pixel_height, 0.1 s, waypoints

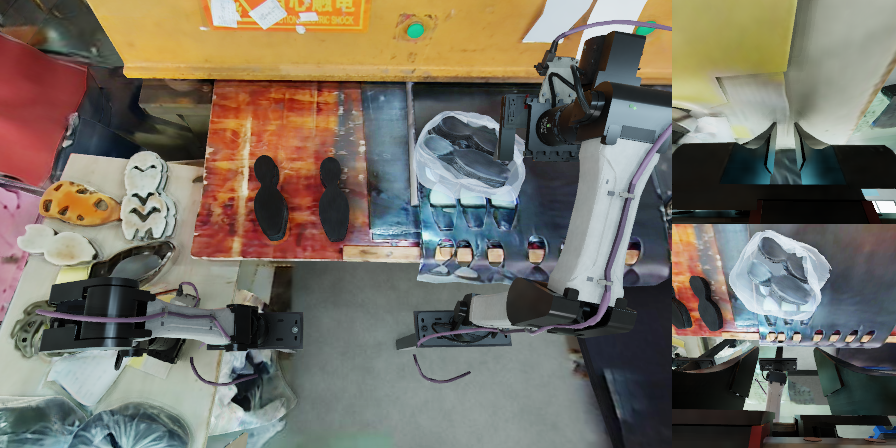R 332 601 347, -1 88 47, 100 1 -1, 87. L -398 1033 28, 1 100 0, 94 -1 -34, 26. Camera 1051, 1 94 34, 100 -1 0

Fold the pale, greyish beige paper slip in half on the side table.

R524153449 L173353018500499500474
